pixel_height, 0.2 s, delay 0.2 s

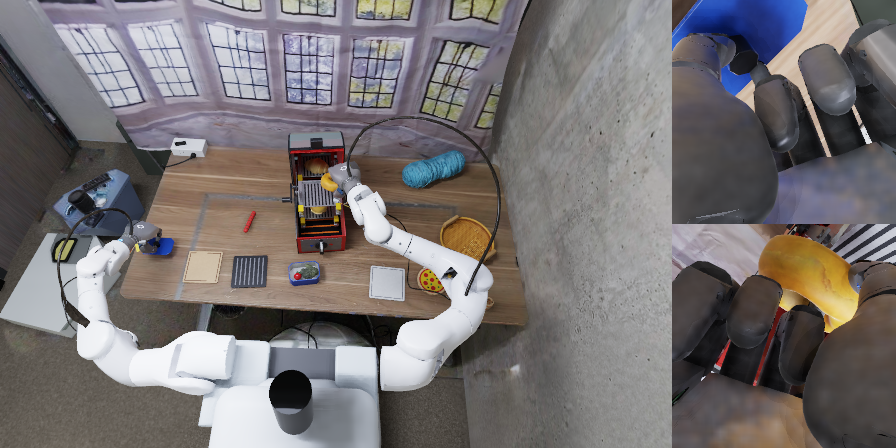R 22 1061 784, -1 96 27, 4 27 -96, 25, tips -43 -149 234, -44 -186 237, -15 -137 142, 7 -135 145, 23 -142 130. L -637 1293 681, -14 99 9, -3 -10 99, 15, tips -34 152 228, -35 179 230, -12 139 145, 10 140 147, 28 145 133. Camera 1350, 2 86 52, 100 -2 0

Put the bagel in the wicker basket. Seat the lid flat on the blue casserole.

R352182298502503500475t500500500i500501500 L160240080501500501485i500499500
